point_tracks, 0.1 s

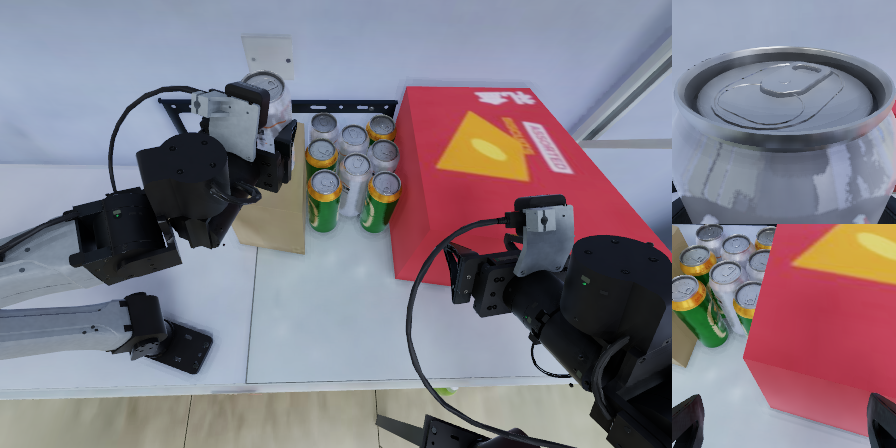R 189 29 439, -19 -47 86, 98 -11 16, 85. L -94 -141 463, 30 -79 54, 95 30 -8, 67. Camera 693, 6 -45 -89
0: (549.1, 309.2, 0.335)
1: (443.7, 251.2, 0.431)
2: (517.3, 241.2, 0.447)
10: (226.3, 184.7, 0.398)
11: (297.3, 130.5, 0.460)
12: (238.4, 112.7, 0.467)

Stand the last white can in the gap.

0: (551.3, 325.2, 0.354)
1: (450.7, 279.3, 0.461)
2: (521.5, 272.6, 0.475)
10: (250.4, 194.1, 0.399)
11: (302.2, 132.7, 0.462)
12: (271.0, 123.7, 0.464)
